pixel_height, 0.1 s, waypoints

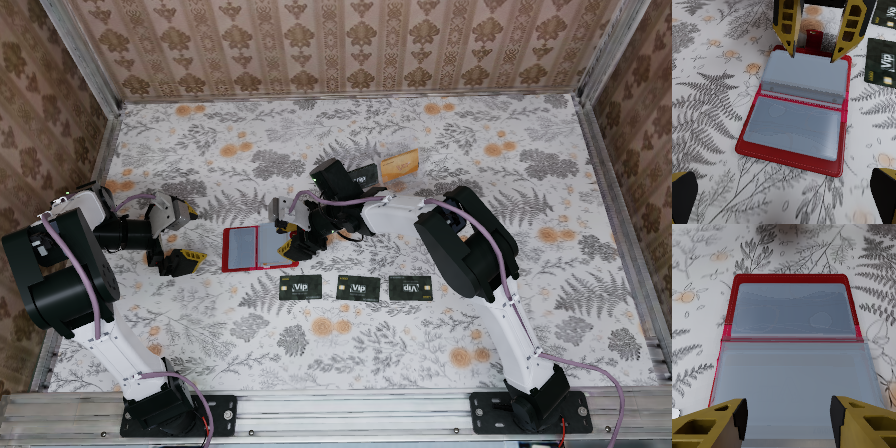R -137 915 499, -82 57 -6, -7 0 100, 44. L -305 865 481, 79 56 26, 31 0 -95, 93. Camera 947, -3 86 50, 100 3 0

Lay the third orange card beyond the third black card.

R295240027499501499501 L195236082500500499501
